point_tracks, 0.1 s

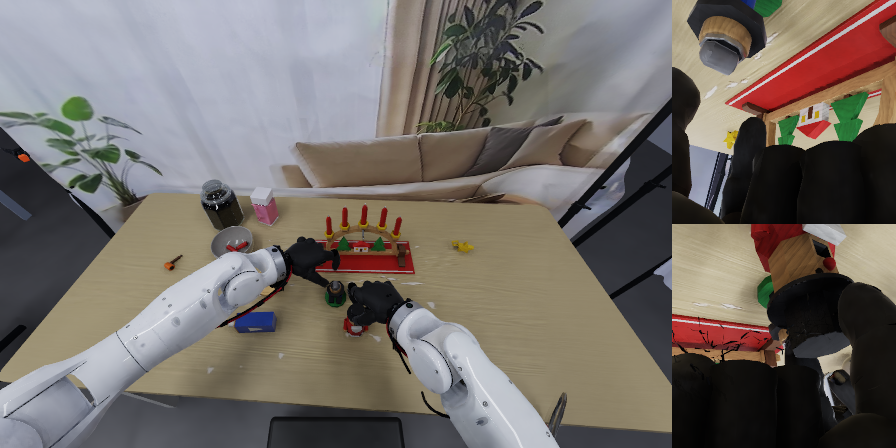R 50 210 624, -69 50 51, 1 72 -69, 28, tips 9 -128 204, 18 -157 193, -4 -128 129, 4 -129 100, 23 -132 101. L -19 133 683, 59 72 36, 45 -67 60, 35, tips -19 137 197, -6 176 190, -21 138 96, -6 135 87, 11 128 81. Camera 708, -1 -67 -74
0: (396.8, 292.2, 0.562)
1: (355.9, 301.2, 0.641)
2: (357.2, 320.1, 0.607)
3: (0.009, -0.128, 0.204)
4: (0.018, -0.157, 0.193)
5: (-0.004, -0.128, 0.129)
6: (0.004, -0.129, 0.100)
7: (0.023, -0.132, 0.101)
10: (299.9, 242.8, 0.640)
11: (333.4, 266.3, 0.700)
12: (323.8, 282.5, 0.667)
13: (-0.019, 0.137, 0.197)
14: (-0.006, 0.176, 0.190)
15: (-0.021, 0.138, 0.096)
16: (-0.006, 0.135, 0.087)
17: (0.011, 0.128, 0.081)

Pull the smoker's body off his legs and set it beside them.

0: (396.8, 292.1, 0.562)
1: (356.3, 306.5, 0.631)
2: (356.8, 314.3, 0.617)
4: (0.018, -0.158, 0.193)
10: (300.6, 242.4, 0.641)
11: (334.2, 265.7, 0.701)
12: (323.8, 282.8, 0.667)
13: (-0.019, 0.138, 0.197)
14: (-0.006, 0.176, 0.189)
17: (0.010, 0.128, 0.081)
